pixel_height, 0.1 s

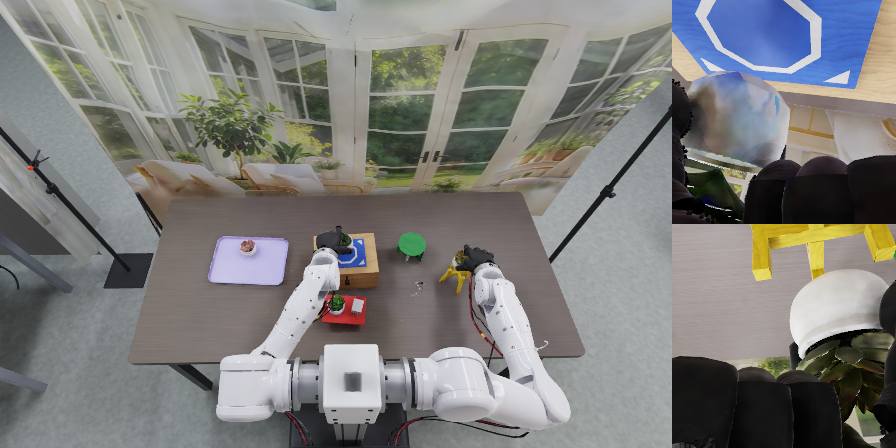R 431 1219 669, -54 75 37, -56 0 -83, 47, tips 0 -109 201, 6 -175 196, -2 -123 118, 10 -123 107, 24 -120 99. L -8 1164 715, 58 74 32, -49 0 87, 54, tips -36 105 201, -31 174 200, -28 122 116, -12 121 111, 6 120 103. Camera 1365, -2 82 57, 100 2 0

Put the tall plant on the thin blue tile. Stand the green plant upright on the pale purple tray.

R445260153500497501493 L326241201501495500487t500500500
